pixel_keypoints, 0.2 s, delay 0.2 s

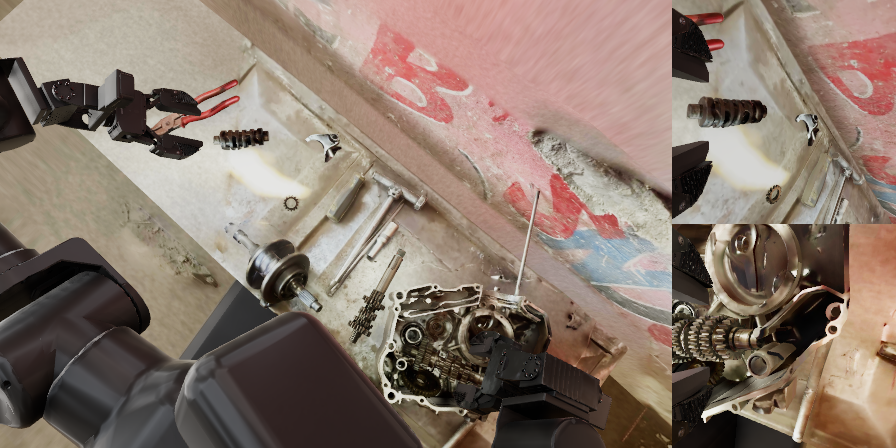R 230 256 855, -23 22 95, -40 87 -30, 57. L -269 -187 946, 74 3 67, 10 98 -15, 54. Camera 1007, 0 -16 -99

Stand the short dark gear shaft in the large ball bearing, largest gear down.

R654723545626685540612749538 L301341500364386500362329500
